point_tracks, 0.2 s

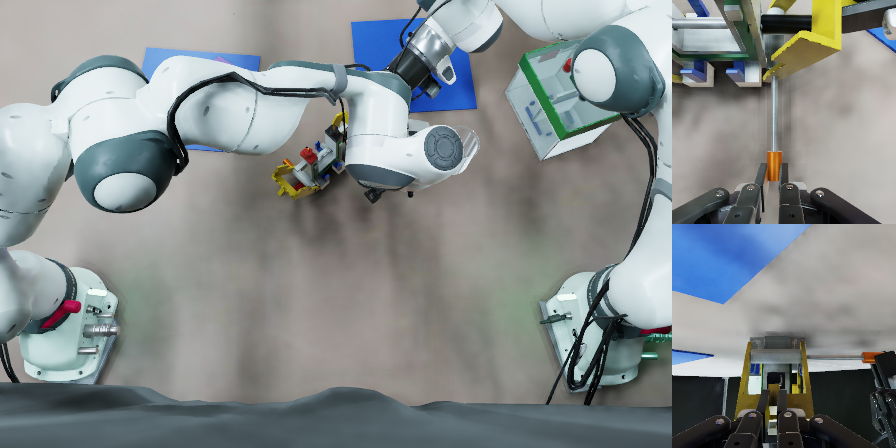R 56 -223 1182, -69 71 18, 67 71 -21, 10. L 97 -86 1184, -18 8 98, 72 -67 19, 13. Camera 1146, 1 -29 -96
0: (402.4, 76.1, 1.160)
1: (357.5, 114.0, 1.185)
2: (367.2, 123.5, 1.179)
10: (397.8, 173.7, 1.066)
11: (386.9, 178.5, 1.187)
12: (376.1, 188.5, 1.181)

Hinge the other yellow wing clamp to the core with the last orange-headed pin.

0: (402.3, 76.4, 1.161)
1: (359.2, 116.0, 1.184)
2: (365.6, 122.3, 1.180)
10: (399.1, 175.7, 1.070)
11: (386.4, 182.1, 1.189)
12: (379.9, 188.4, 1.186)
